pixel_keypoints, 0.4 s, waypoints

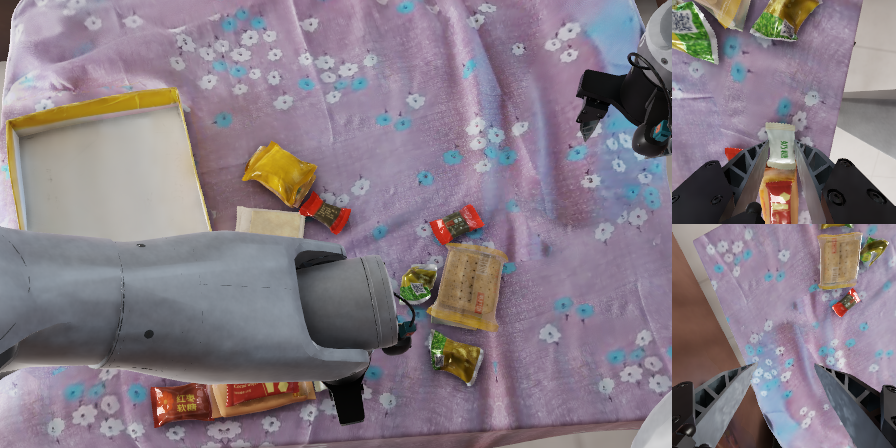R 315 -89 759, 0 38 92, -95 -30 13, 66. L 0 172 791, 2 39 92, 19 90 -38, 27. Camera 825, 0 -38 -93

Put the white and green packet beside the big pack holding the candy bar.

R829288500817396500745364500 L496688513502747513495694510
